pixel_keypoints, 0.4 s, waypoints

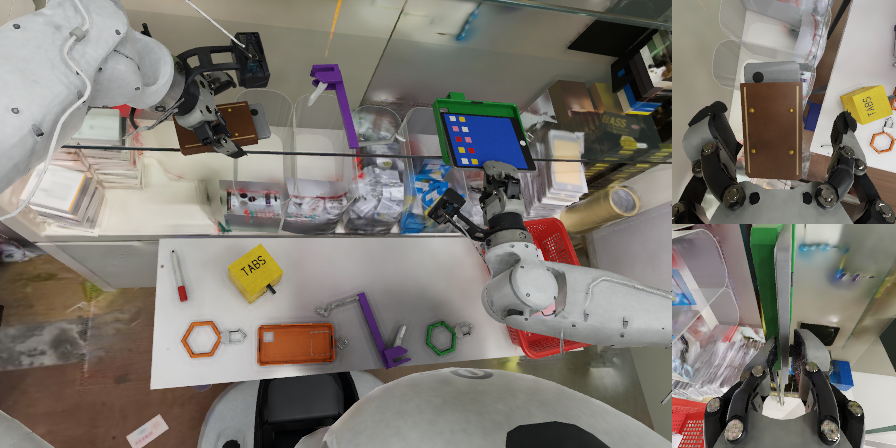R 294 -105 764, 1 -88 48, 20 -47 -86, 16. L -166 -161 650, 34 8 94, 29 94 -19, 100. Camera 855, 22 -35 -91

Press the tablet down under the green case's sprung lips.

R670504500648433513664406490 L344306500406402499388298501
